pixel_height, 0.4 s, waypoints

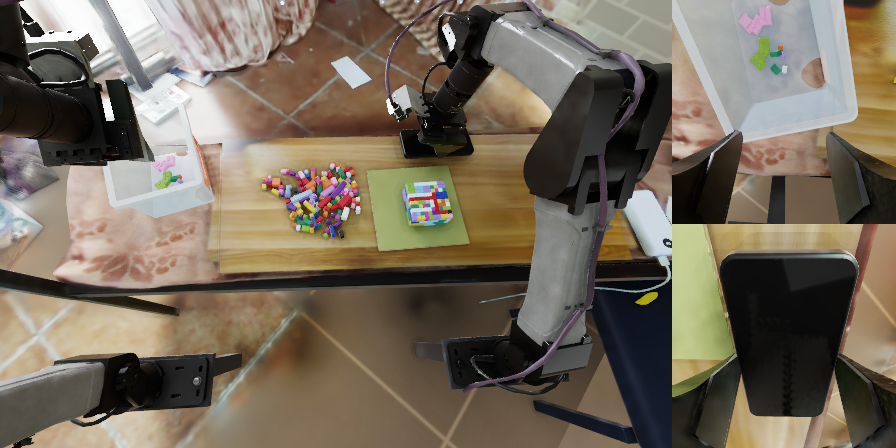R 242 521 419, -19 98 -5, -9 3 100, 76. L -323 377 264, -6 85 52, 99 0 11, 70. Camera 557, 2 93 37, 100 -3 0

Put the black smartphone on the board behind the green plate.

R432143019502501501459 L123155180500500500501
